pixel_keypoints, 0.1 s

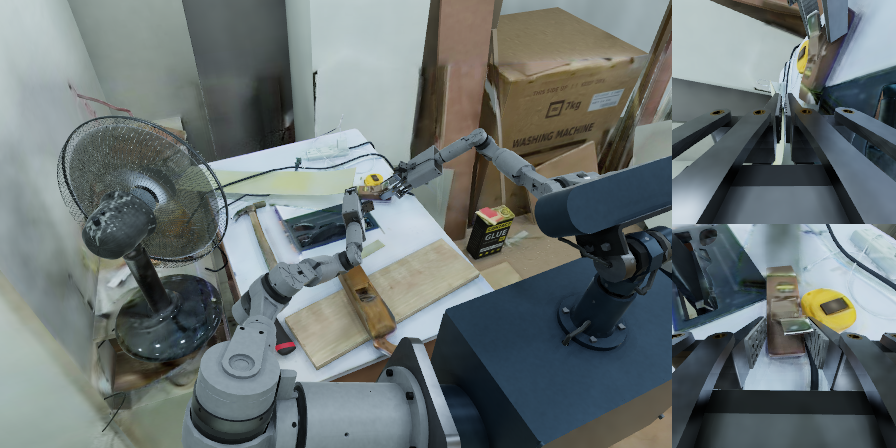R 152 -105 1414, -71 40 58, 13 -74 66, 41. L 51 -93 1331, 3 -52 85, 25 83 50, 3. Camera 939, 0 -72 -69

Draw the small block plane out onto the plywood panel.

R586418489554448499554442480 L518483500518456498516449502
